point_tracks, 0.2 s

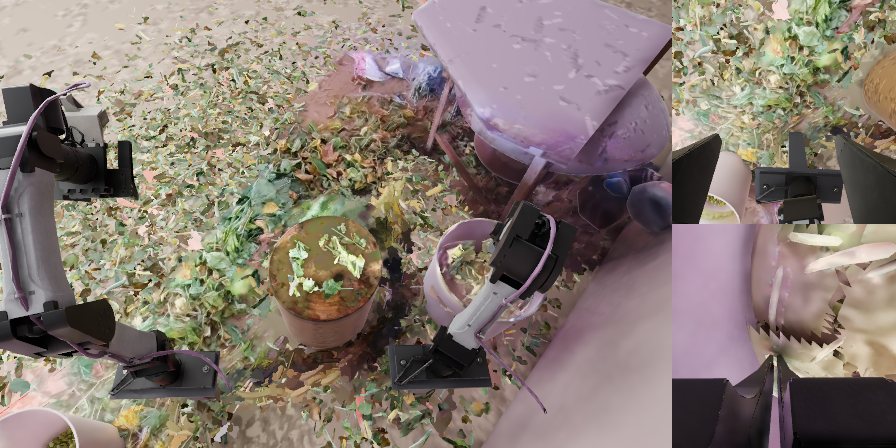R 469 74 1084, 46 32 83, -72 68 13, 2. L -433 -58 739, -5 1 100, 100 -4 5, 87. Camera 1218, 2 -50 -86
0: (497.8, 237.9, 0.984)
1: (505.7, 247.6, 1.082)
2: (499.6, 253.0, 1.085)
10: (70.4, 187.0, 0.619)
11: (139.0, 192.6, 0.742)
12: (81.7, 194.5, 0.736)

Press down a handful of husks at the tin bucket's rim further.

0: (503.2, 238.8, 0.984)
1: (513.7, 250.5, 1.076)
2: (507.4, 255.6, 1.080)
10: (70.3, 187.0, 0.619)
11: (138.9, 192.5, 0.741)
12: (81.7, 194.4, 0.736)
